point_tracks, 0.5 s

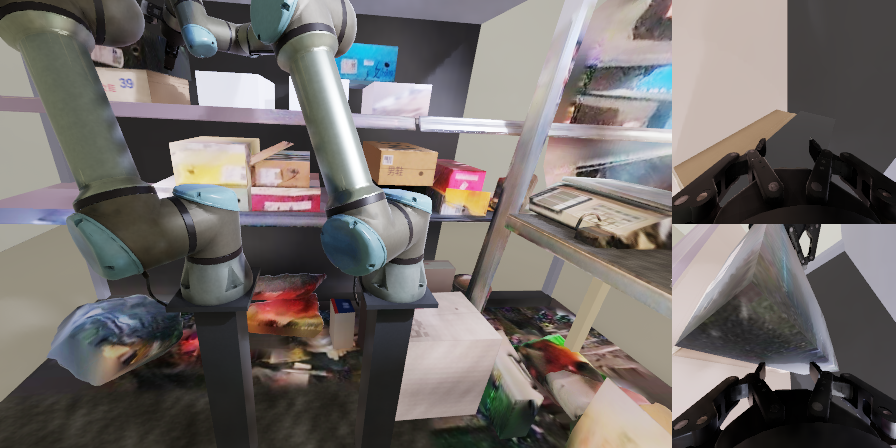R -556 -555 934, -60 16 78, 1 -98 21, 72. L -782 -565 917, 29 19 94, 2 -98 19, 71. Camera -2, 5 -93 -36
0: (175.2, 33.0, 0.840)
1: (167.8, 69.9, 0.924)
2: (171.6, 46.4, 0.943)
10: (52.3, 20.0, 0.804)
11: (100.3, 40.1, 0.925)
12: (95.3, 64.0, 0.908)

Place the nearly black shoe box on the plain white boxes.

0: (176.1, 33.8, 0.846)
1: (168.8, 70.4, 0.930)
2: (172.5, 47.2, 0.950)
10: (55.3, 21.0, 0.811)
11: (102.6, 40.8, 0.932)
12: (97.6, 64.7, 0.915)
